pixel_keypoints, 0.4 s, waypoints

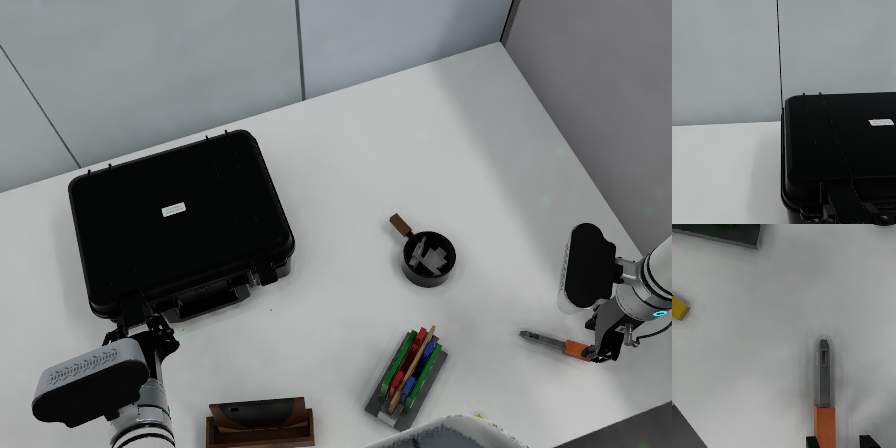R 347 154 811, 0 48 88, 31 -84 46, 34. L -245 121 740, -31 -44 84, 93 -32 18, 27. Camera 841, 0 -48 -88

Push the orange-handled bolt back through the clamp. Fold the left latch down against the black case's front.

R779641543741715537747657538 L305741494324629496276654493
